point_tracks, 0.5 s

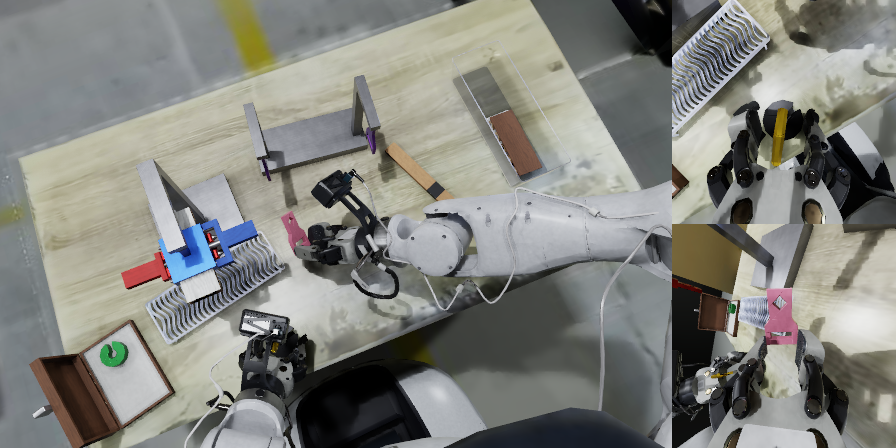R -52 38 860, -85 5 52, 46 -39 80, 40. L -92 194 850, 11 -46 88, 99 16 -4, 58. Camera 908, 0 -26 -96
0: (367.6, 243.8, 0.798)
1: (296.5, 253.7, 0.836)
2: (314.4, 238.9, 0.884)
10: (265.4, 391.3, 0.744)
11: (304.6, 342.1, 0.849)
12: (259.5, 334.4, 0.852)

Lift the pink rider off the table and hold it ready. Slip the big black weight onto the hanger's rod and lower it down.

0: (367.6, 243.9, 0.798)
1: (302.7, 248.6, 0.852)
2: (308.6, 243.7, 0.868)
10: (266.4, 391.2, 0.755)
11: (293.8, 340.8, 0.860)
12: (272.6, 337.1, 0.861)
